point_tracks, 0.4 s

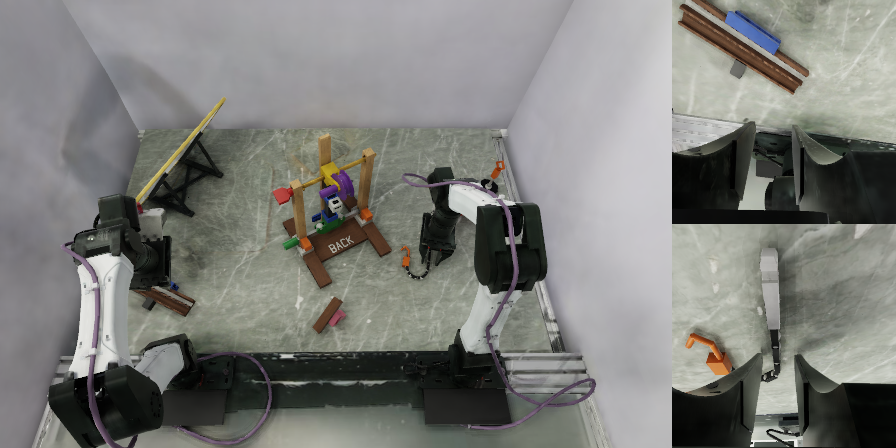R 246 88 1053, -1 52 85, 98 18 -10, 30. L -382 126 870, -10 24 97, 99 -6 12, 35. Camera 963, 1 -51 -86
0: (441.6, 235.0, 0.951)
1: (421.1, 256.0, 1.056)
2: (440.5, 259.7, 1.051)
10: (136.9, 276.6, 0.754)
11: (171.3, 281.8, 0.873)
12: (144.3, 283.9, 0.867)

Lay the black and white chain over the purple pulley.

0: (441.2, 234.6, 0.951)
1: (420.7, 254.9, 1.057)
2: (439.8, 258.7, 1.053)
10: (136.7, 276.2, 0.753)
11: (171.3, 281.3, 0.873)
12: (143.9, 283.3, 0.866)
